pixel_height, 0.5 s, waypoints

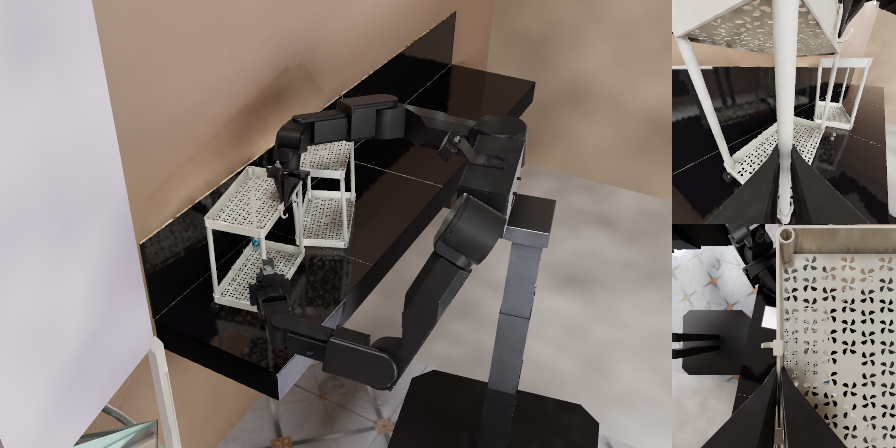R -135 1078 1675, -12 90 -41, -95 1 31, 4. L -186 1210 1550, -24 0 97, 97 0 24, 10. Base. Camera 1380, 0 56 83, 100 0 0

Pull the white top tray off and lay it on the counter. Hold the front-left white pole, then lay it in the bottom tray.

R292210303500512500496 L267280170501502499490 B500500500
